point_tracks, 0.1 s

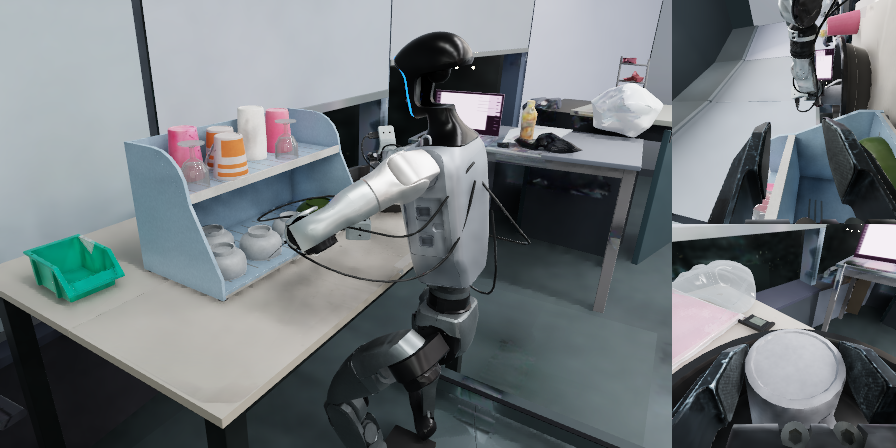R 144 -220 1594, -12 -17 98, 99 -8 10, 67. L 44 -55 1147, 56 -51 66, 1 80 60, 36. Camera 528, 0 -93 -37
0: (389.2, 156.7, 1.477)
1: (367.5, 156.1, 1.589)
2: (394.2, 154.5, 1.598)
10: (325.3, 226.5, 1.067)
11: (354.8, 209.9, 1.164)
12: (355.0, 189.8, 1.130)

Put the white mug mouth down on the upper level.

0: (389.9, 154.1, 1.476)
1: (371.4, 152.6, 1.590)
2: (392.0, 151.7, 1.596)
10: (325.3, 226.4, 1.067)
11: (354.7, 209.9, 1.164)
12: (354.9, 189.8, 1.130)
